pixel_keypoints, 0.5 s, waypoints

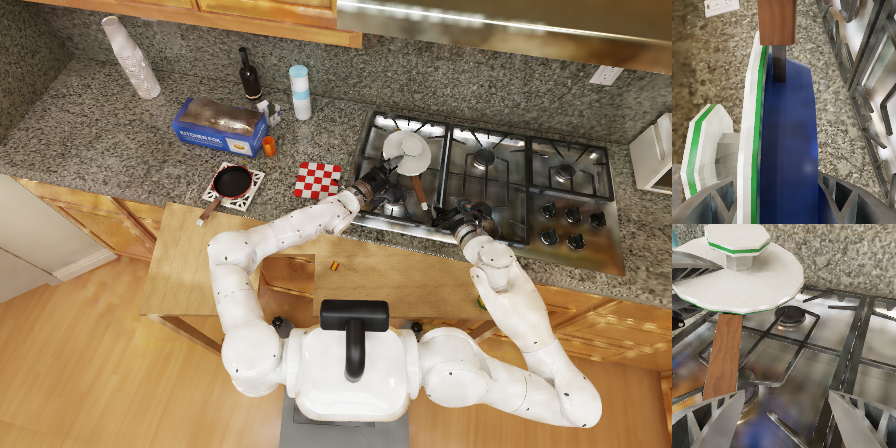R 314 -63 1103, -18 -59 79, 98 -17 10, 50. L 198 -205 1177, 71 -62 34, -18 32 93, 26. Camera 1102, -1 -47 -88

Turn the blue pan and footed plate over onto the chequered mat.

R626505495597472495619466495 L531425443553390440558387460
